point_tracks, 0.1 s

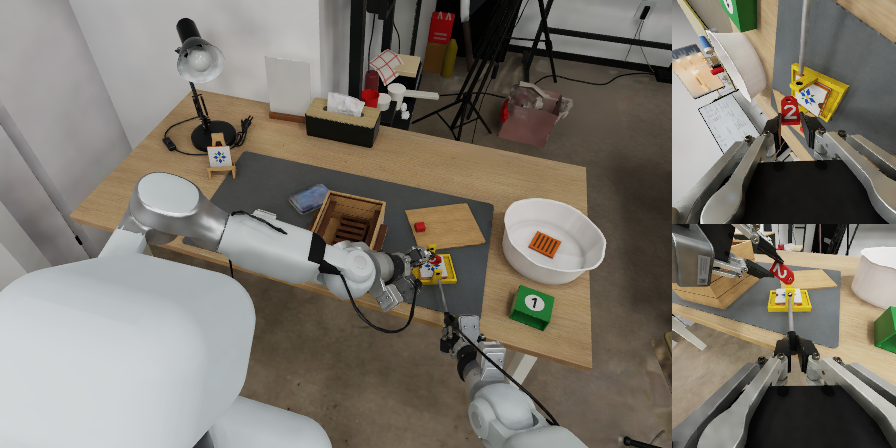R 254 211 1027, -4 -31 95, 100 -4 3, 13. L 218 80 1091, 64 -7 76, -62 54 57, 26. Camera 968, 0 -66 -75
0: (465.4, 348.4, 0.914)
1: (441.6, 318.2, 1.027)
2: (455.9, 317.6, 1.028)
10: (400.3, 264.4, 0.999)
11: (420.3, 262.0, 1.104)
12: (434.3, 252.4, 1.078)

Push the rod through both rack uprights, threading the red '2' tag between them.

0: (465.5, 346.5, 0.914)
1: (444.5, 316.4, 1.027)
2: (453.3, 316.0, 1.028)
10: (398.0, 262.5, 1.010)
11: (424.0, 262.4, 1.103)
12: (429.9, 257.9, 1.092)
